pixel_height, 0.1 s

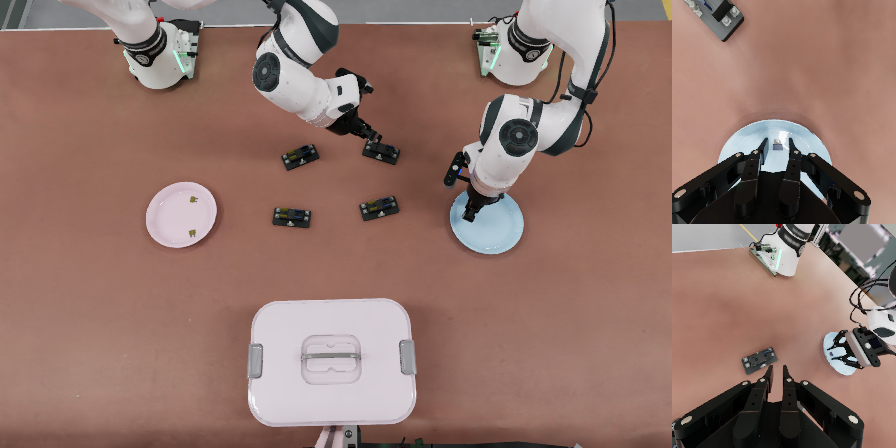R 71 888 554, 60 79 12, 62 -37 -69, 18. L 321 1013 409, 2 100 0, 47 -1 88, 35. Camera 1034, -2 94 35, 100 2 0

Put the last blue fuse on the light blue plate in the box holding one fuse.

R374136146500500500501 L469210019500500501499
